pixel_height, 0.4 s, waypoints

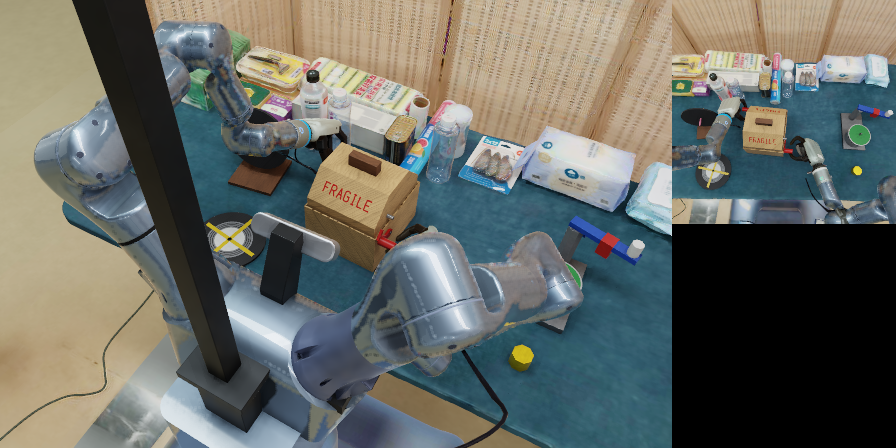R 113 880 703, -78 27 56, 57 -5 82, 30, tips -18 96 117, -36 120 140, -40 79 99, -55 78 85, -68 79 71. L 6 881 937, 46 86 -22, 37 4 93, 40, tips -5 94 123, 12 124 148, 17 79 86, 33 80 75, 51 81 70. Camera 963, 0 76 65, 100 0 0

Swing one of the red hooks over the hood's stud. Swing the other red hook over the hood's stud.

R400228118500500500505t500500499m500500500 L334158113530500481499t500501499i500500500
